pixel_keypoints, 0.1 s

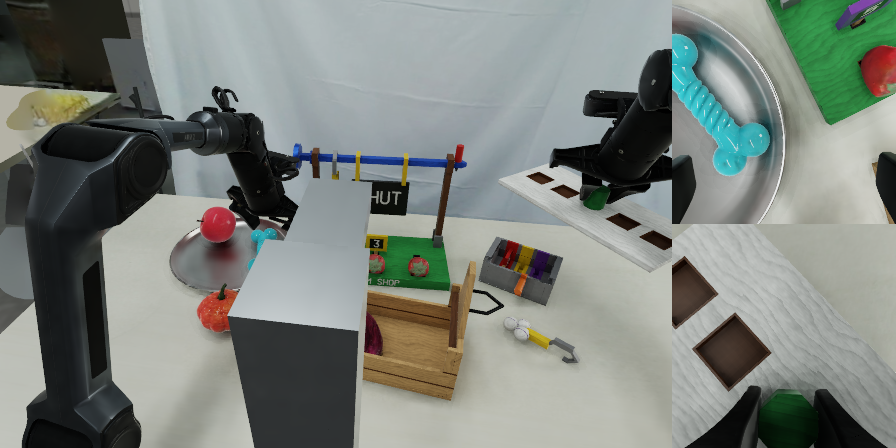R 382 -46 610, 15 45 88, 96 16 -24, 26. L -113 11 786, 15 67 72, 85 29 -45, 98. Camera 566, 0 -83 -56

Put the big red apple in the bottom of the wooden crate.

R800377500747451497772456503 L379425540432499543383477541
